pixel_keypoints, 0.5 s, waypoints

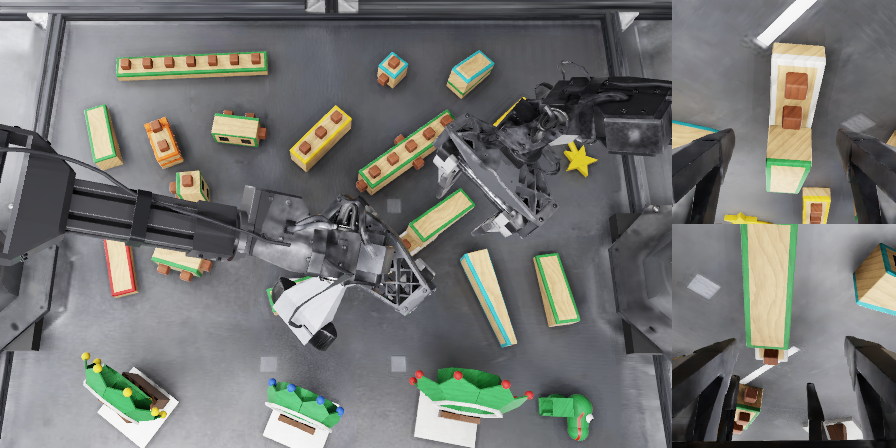R 158 -18 756, -29 44 85, 66 74 -15, 57. L 72 38 767, 33 4 94, -65 -71 26, 57. Camera 806, 0 -29 -96

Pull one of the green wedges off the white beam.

R674395503605442504645511496 L538548496544509495581579499
